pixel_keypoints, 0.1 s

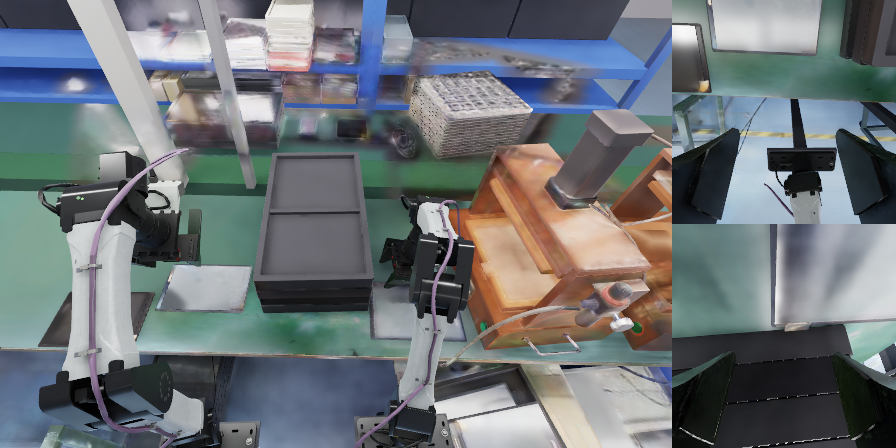R 145 136 948, -24 71 66, 4 68 -73, 87. L -324 72 675, -2 26 97, 100 -1 3, 87. Camera 865, 1 -66 -75

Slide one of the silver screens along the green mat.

R565534514546558508550601502
